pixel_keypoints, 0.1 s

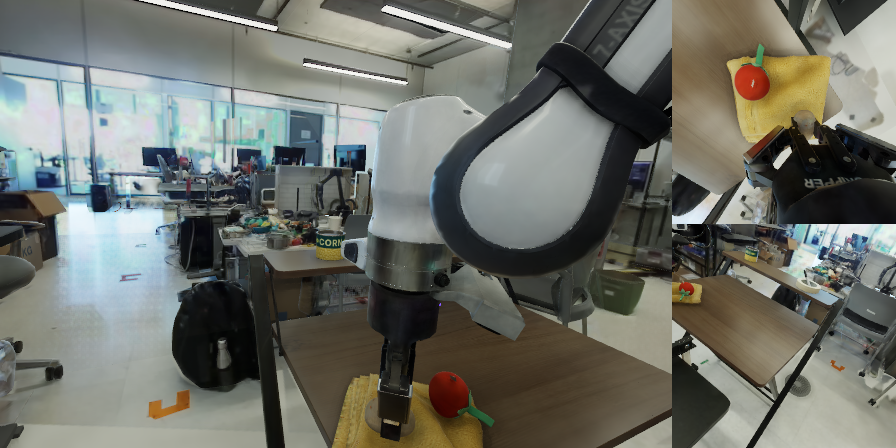R 65 222 376, -5 98 18, -25 16 -95, 28. Camera 335, 6 -98 -18

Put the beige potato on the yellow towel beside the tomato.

R563650505555785470553804541
